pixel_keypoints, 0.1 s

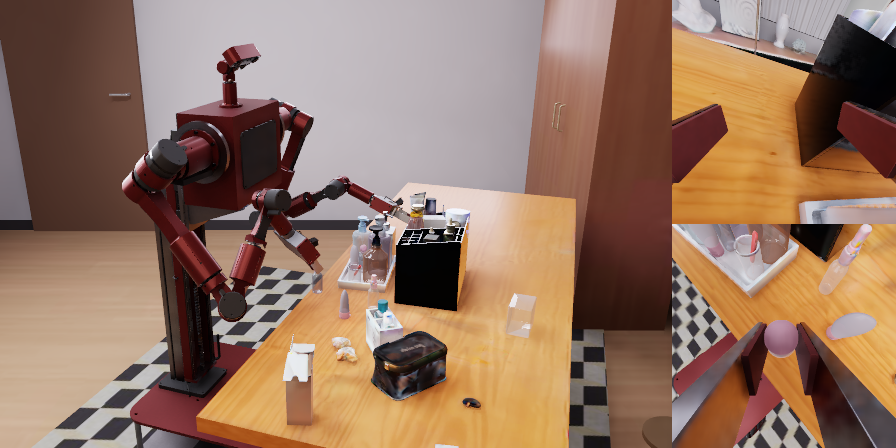R -60 128 1904, 50 68 54, 49 29 -82, 23. L 269 -13 2256, 86 47 -20, -25 4 -97, 92. Camera 903, 0 -94 -34

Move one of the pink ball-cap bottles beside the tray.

R452542478471579476474582486 L546471500
